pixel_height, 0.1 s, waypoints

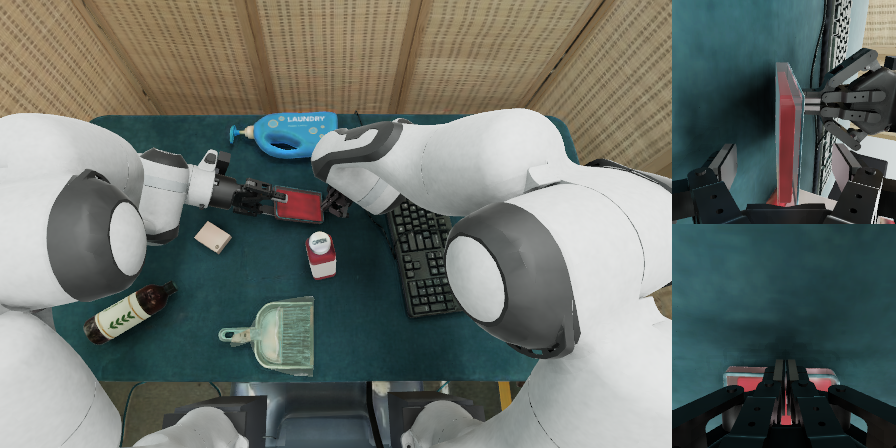R -20 832 382, -49 87 -4, 11 1 -99, 1. L -141 797 367, 90 44 -4, 44 -89 6, 65. Camera 861, 0 93 37, 100 0 0

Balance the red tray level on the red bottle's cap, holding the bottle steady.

R328211000498499500499 L277205062500500502499
